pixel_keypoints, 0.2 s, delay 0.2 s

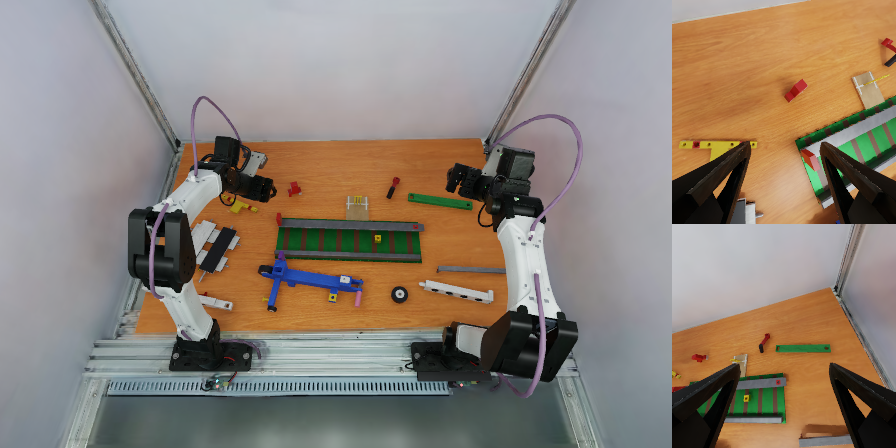R 329 -113 859, -6 -37 93, 97 21 15, 92. L -216 -102 1020, 35 5 93, 90 26 -35, 72. Camera 944, 0 -52 -85

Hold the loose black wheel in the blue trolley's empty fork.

R670470415626436434674450414 L425436500459460498437444499
